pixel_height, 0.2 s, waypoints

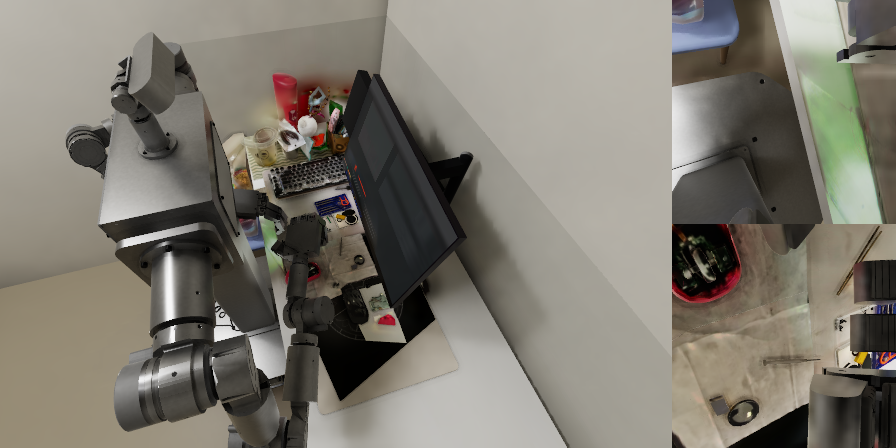R -87 882 541, 14 97 22, -50 26 -83, 35, tips -60 -68 136, -67 -110 132, -42 -127 131, -6 -90 64. L -267 934 624, -3 97 -26, 88 15 45, 99, tips -59 60 142, -82 170 130, -62 199 127, -11 105 32. Camera 973, 0 82 57, 100 0 0

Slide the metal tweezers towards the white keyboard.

R309243091500500500502t500500500i500500500m500500500r500500500 L265228039500509500500t500501500i501499500m500500500r500500500
